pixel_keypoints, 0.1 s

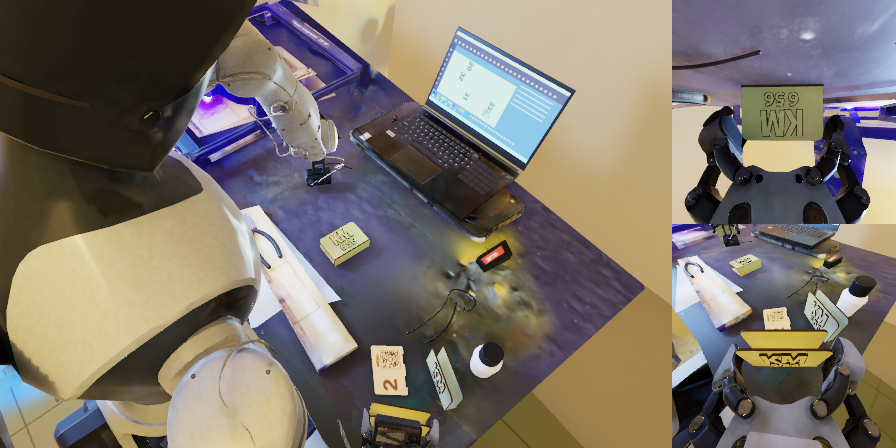R 111 333 780, 16 -58 80, 99 13 -10, 113. L -81 -234 1247, -11 -16 98, -99 13 -9, 112. Camera 915, 0 -59 -81

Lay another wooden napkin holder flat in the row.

R560876500530775499597793501 L473362484449369485491362485
